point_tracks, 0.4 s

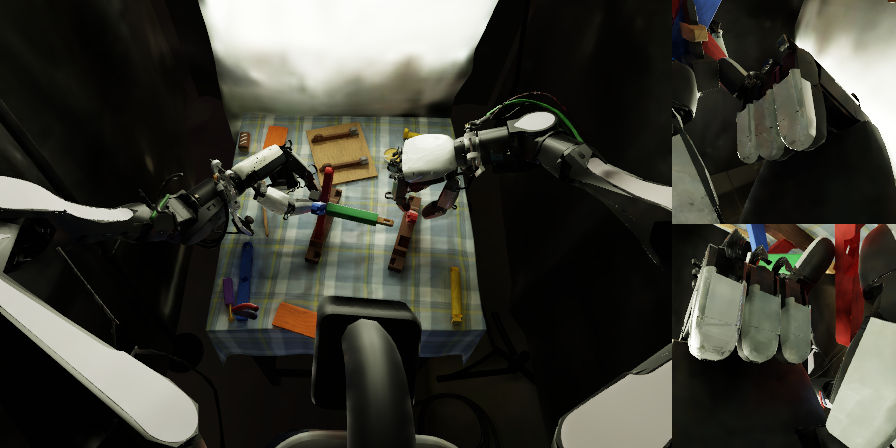R 148 -26 800, -25 93 27, 94 30 -14, 21, tips 45 96 67, 46 49 72, 24 75 6, 38 73 -9, 50 73 -26. L -42 -48 789, 96 22 -16, 27 -85 45, 16, tips 39 -93 70, 39 -50 72, 23 -73 11, 38 -73 -4, 48 -73 -18. Camera 755, 1 -50 -86
0: (436.1, 146.7, 0.767)
1: (405.0, 206.6, 0.803)
2: (426.3, 213.0, 0.797)
3: (0.045, 0.096, 0.067)
4: (0.046, 0.049, 0.072)
5: (0.024, 0.075, 0.006)
6: (0.038, 0.073, -0.009)
7: (0.050, 0.073, -0.026)
10: (252.1, 183.9, 0.808)
11: (315.9, 189.7, 0.797)
12: (310.1, 205.7, 0.781)
13: (0.039, -0.093, 0.070)
14: (0.039, -0.050, 0.072)
15: (0.023, -0.073, 0.011)
16: (0.038, -0.073, -0.004)
17: (0.048, -0.073, -0.018)

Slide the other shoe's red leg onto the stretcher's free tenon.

0: (430.6, 149.4, 0.801)
1: (400.1, 207.5, 0.826)
2: (424.0, 214.4, 0.819)
3: (0.045, 0.095, 0.066)
10: (252.4, 183.1, 0.807)
11: (314.9, 192.2, 0.792)
12: (311.7, 201.2, 0.783)
